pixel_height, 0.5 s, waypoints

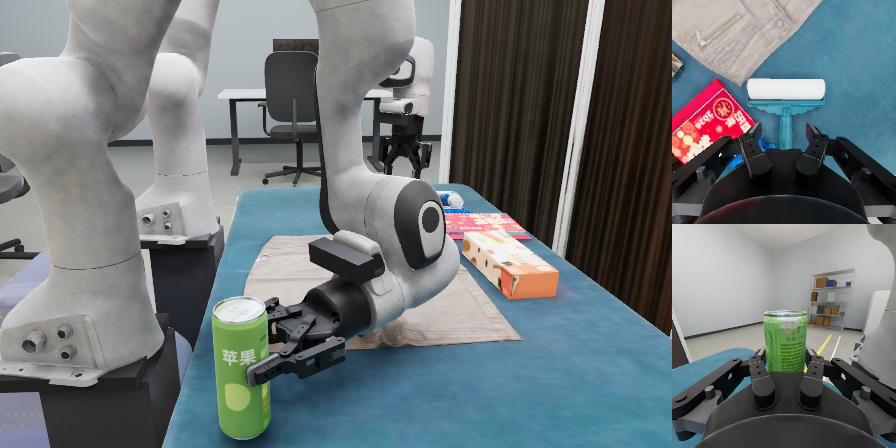R -98 317 495, -76 10 -65, -65 -1 76, 54. L 163 308 1290, -9 99 -10, -77 -1 63, 68. Camera 408, 0 31 95, 100 0 0

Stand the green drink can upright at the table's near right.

R245365085499498500460 L403180097499501499501
